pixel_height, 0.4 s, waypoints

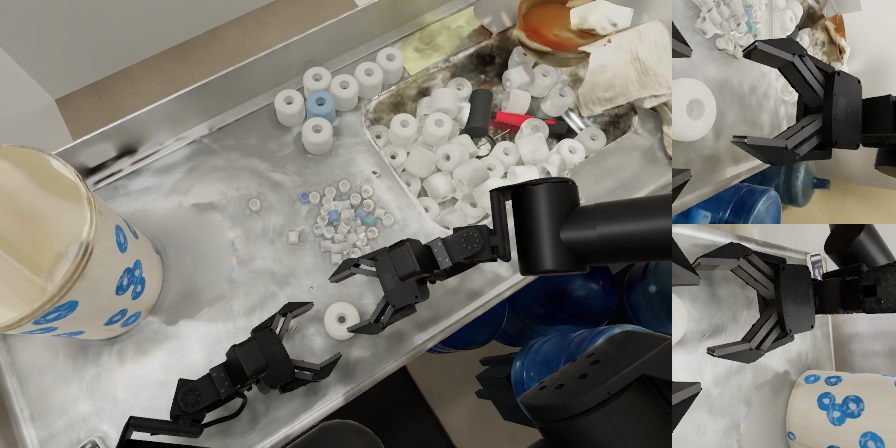R 15 656 101, -83 47 -29, -33 0 94, 71. L -17 689 64, 81 35 47, 50 0 -87, 79. Camera 880, 0 94 33, 100 0 0

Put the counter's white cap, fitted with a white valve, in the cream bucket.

R322250228493544495501 L323331191500500500501
